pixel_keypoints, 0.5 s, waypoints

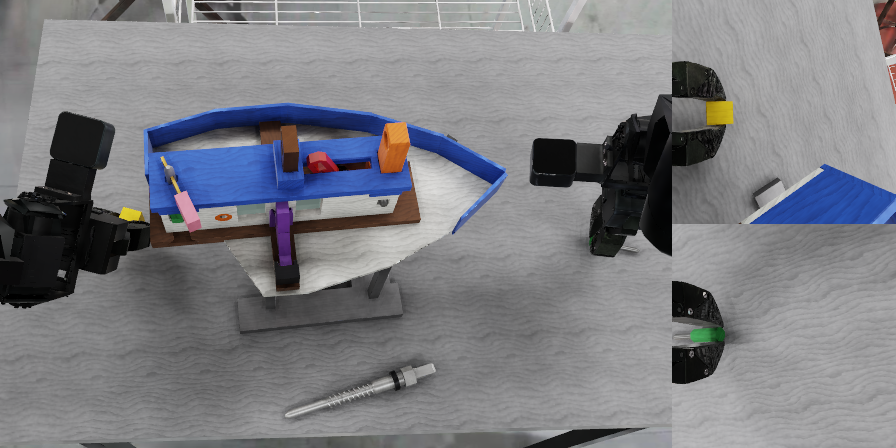R 350 22 955, 4 42 91, 13 -90 41, 14. L -256 0 883, 7 -10 99, 96 29 -4, 24. Camera 867, 8 -40 -91

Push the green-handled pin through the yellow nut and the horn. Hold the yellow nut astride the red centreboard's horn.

R808436446775512455774491449 L244489440296479449280472448
